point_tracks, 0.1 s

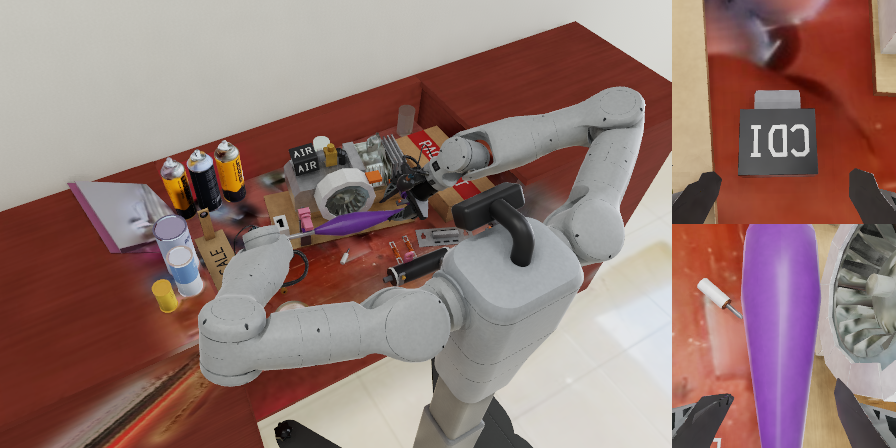R 129 -37 1406, -62 45 64, -27 -89 37, 54. L -189 108 1388, -17 20 96, 94 -27 22, 65. Camera 1178, 0 -65 -76
0: (420.7, 186.1, 1.329)
1: (391.2, 222.3, 1.393)
2: (382.5, 196.7, 1.420)
10: (263.2, 260.6, 1.272)
11: (277.3, 262.3, 1.397)
12: (244.5, 272.0, 1.378)

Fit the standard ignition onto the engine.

0: (420.7, 186.0, 1.329)
1: (391.2, 222.2, 1.393)
2: (382.5, 196.7, 1.420)
10: (262.9, 261.8, 1.283)
11: (275.3, 264.1, 1.407)
12: (246.1, 272.6, 1.390)
